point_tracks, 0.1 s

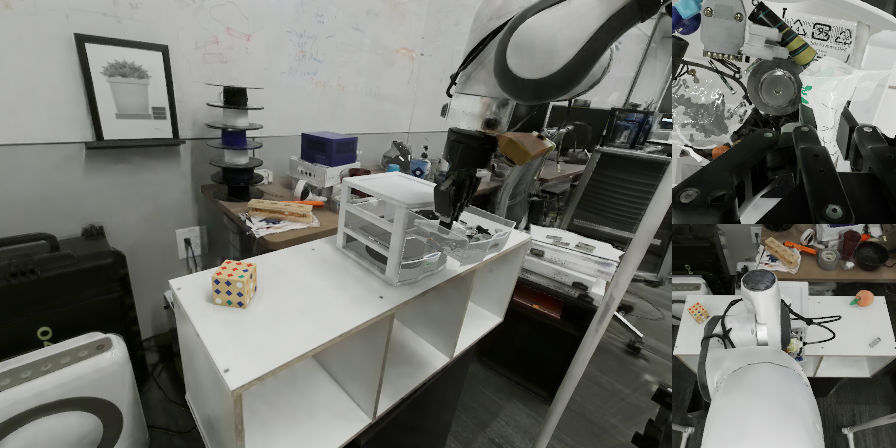R 199 4 581, -10 90 43, -68 25 -69, 19. Camera 365, 8 -92 -39
0: (466.0, 159.6, 0.529)
1: (452.8, 223.3, 0.594)
2: (442.9, 229.0, 0.568)

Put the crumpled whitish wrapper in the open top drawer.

0: (478.2, 163.9, 0.518)
1: (457.1, 227.4, 0.583)
2: (452.2, 230.6, 0.569)
